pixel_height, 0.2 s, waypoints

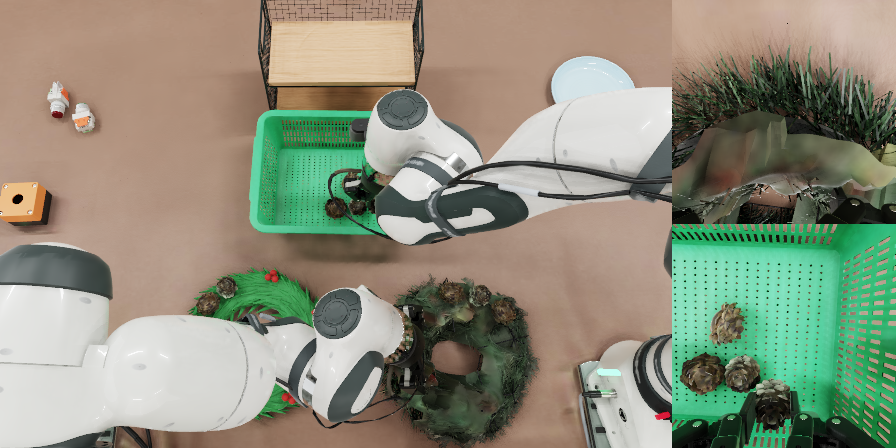R 64 981 423, -2 100 3, 100 2 4, 32. L 148 1014 131, 44 90 -1, 3 0 100, 89. Camera 1051, -2 93 36, 100 2 0

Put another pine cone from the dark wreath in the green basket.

R373208042498502499520 L420353021500500503499
